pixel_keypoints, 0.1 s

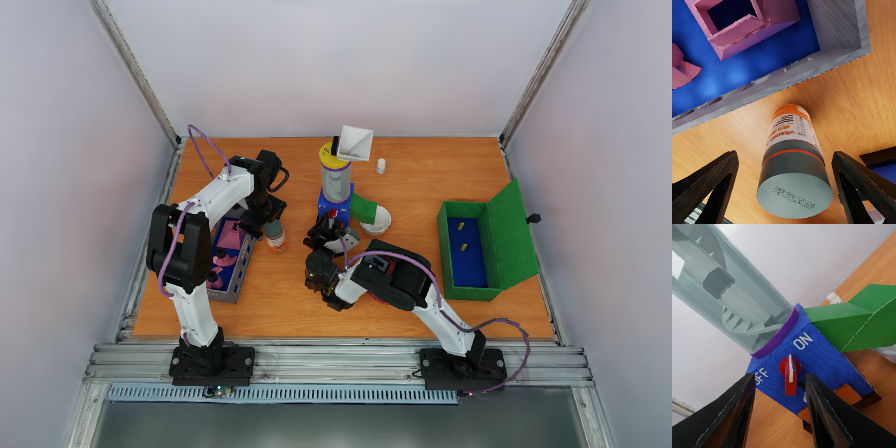R -14 -10 989, 19 -85 49, 70 46 54, 37. L -191 8 1006, 0 51 86, 54 -72 43, 74. Camera 966, -1 -51 -86

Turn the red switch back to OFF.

R487547518490483521502495514 L422466484442483487419524484
